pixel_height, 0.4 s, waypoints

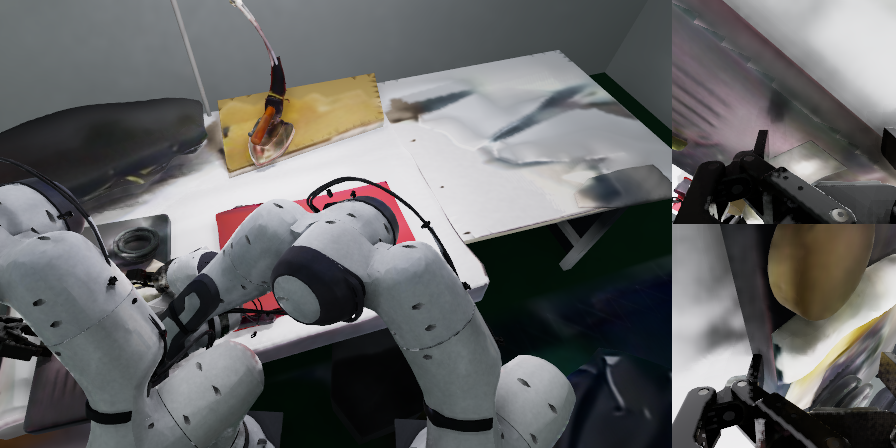R -453 910 466, -67 69 26, -73 -67 -11, 88. L -661 929 328, 54 84 12, -70 36 62, 88. Camera 957, 0 81 58, 100 0 0

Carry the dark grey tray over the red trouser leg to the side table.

R143285063499499501500 L052338042502502498500
